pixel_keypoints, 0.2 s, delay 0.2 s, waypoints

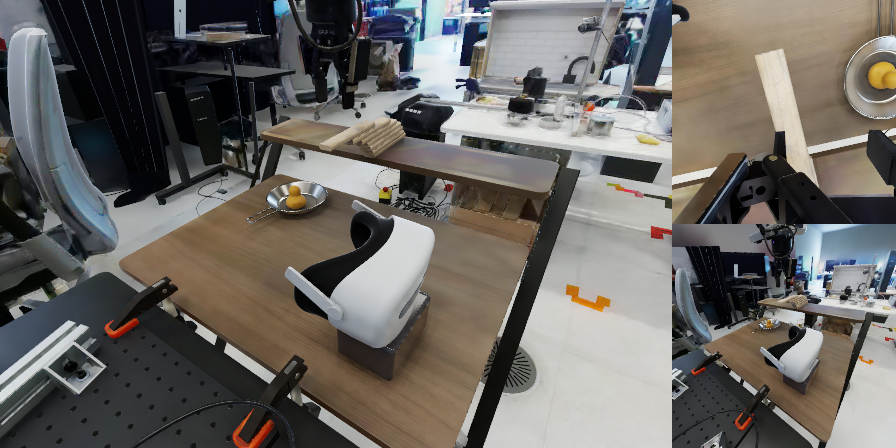R -3 -205 589, 3 84 54, -67 -38 64, 59. Camera 404, -4 -83 -55

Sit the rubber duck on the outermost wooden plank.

R471214580468338561474318586
